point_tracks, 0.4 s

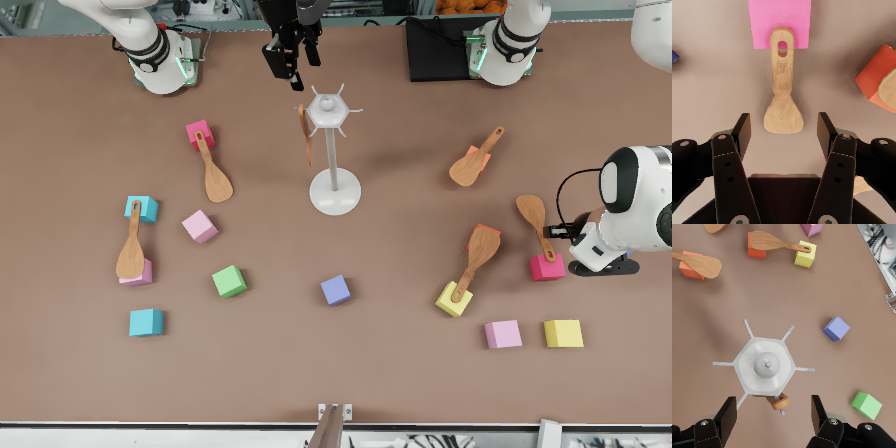R -53 -267 716, 22 55 81, -42 80 -43, 67. L 539 18 958, 5 6 100, -100 5 4, 59. Camera 1079, -3 -31 -95
0: (284.4, 8.6, 0.619)
1: (317.0, 59.3, 0.734)
2: (295.1, 90.5, 0.697)
10: (591.0, 229.4, 0.838)
11: (544.5, 232.4, 0.959)
12: (578.4, 230.6, 0.956)

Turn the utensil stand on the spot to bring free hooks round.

0: (310.8, 21.0, 0.615)
1: (334.5, 69.1, 0.734)
2: (309.6, 99.6, 0.700)
10: (586.0, 241.0, 0.872)
11: (540.9, 240.4, 0.993)
12: (573.5, 239.2, 0.991)
